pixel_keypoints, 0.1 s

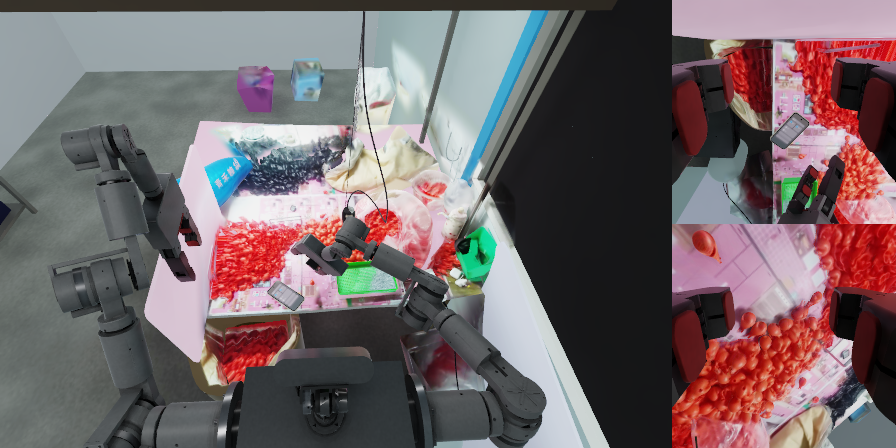R -116 146 1348, -30 16 94, -75 -65 -13, 106. L -450 108 1016, -4 62 78, -6 -78 62, 106. Camera 1230, 1 -62 -78

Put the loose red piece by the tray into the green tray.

R479555498486568500458549496 L343518500360527500352578500
